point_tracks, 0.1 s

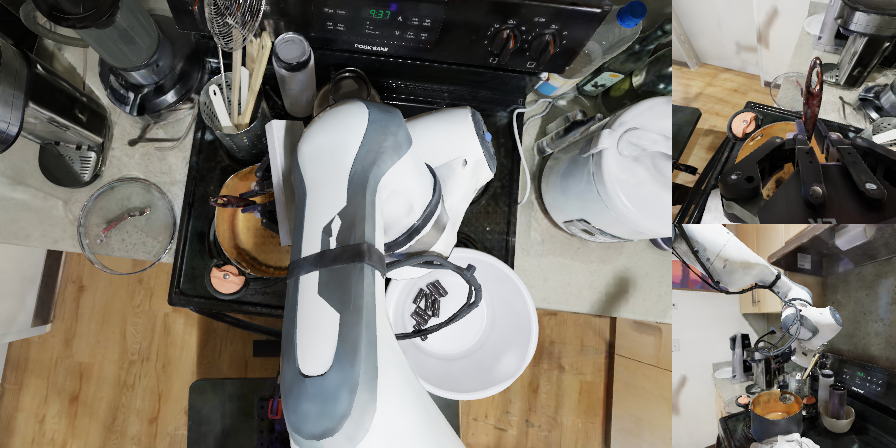R -128 -32 580, -79 15 59, -14 -99 6, 15. Camera 861, 1 -11 -99
0: (310.9, 185.7, 0.510)
1: (251.8, 213.8, 0.579)
2: (248.8, 190.9, 0.582)

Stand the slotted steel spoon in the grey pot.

0: (291.3, 198.9, 0.527)
1: (231.3, 216.2, 0.592)
2: (231.0, 203.1, 0.594)
